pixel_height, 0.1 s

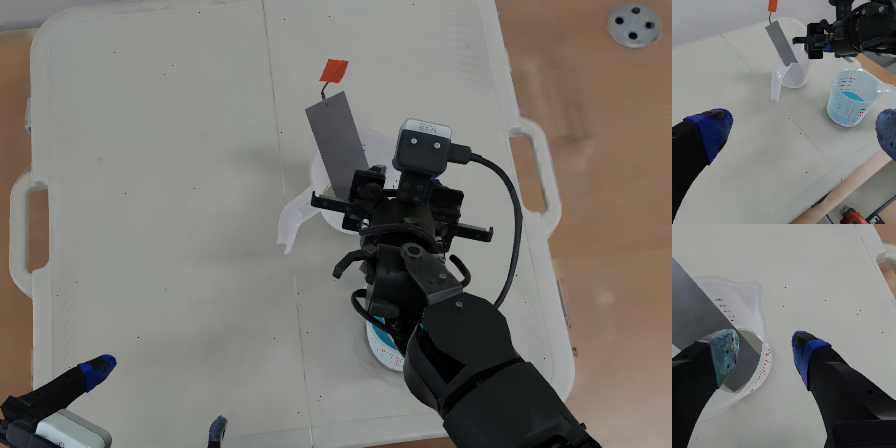R 65 827 379, 6 63 77, 98 11 -17, 33. L -130 687 138, 47 28 84, 88 -6 -47, 93. Camera 913, 0 93 37, 100 0 0

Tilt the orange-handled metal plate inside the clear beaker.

R401178086500500501537
